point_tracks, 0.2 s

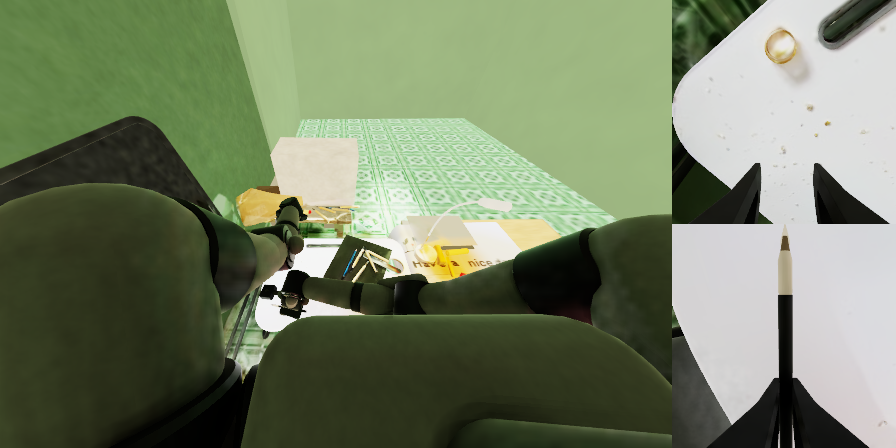R -154 301 671, -23 64 73, 18 -71 68, 7. L -203 80 825, 0 69 73, 80 43 -41, 31. Base. Camera 726, 0 -69 -72
0: (295.2, 296.1, 0.583)
1: (291.5, 312.1, 0.662)
2: (294.1, 304.3, 0.681)
10: (284.3, 223.5, 0.738)
11: (293.8, 245.1, 0.814)
12: (285.7, 239.6, 0.835)
base: (0.000, 0.000, 0.000)

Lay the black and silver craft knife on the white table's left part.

0: (295.3, 297.2, 0.587)
1: (292.0, 311.8, 0.668)
2: (293.9, 306.2, 0.682)
10: (284.3, 223.4, 0.738)
11: (293.8, 245.1, 0.814)
12: (285.7, 239.6, 0.835)
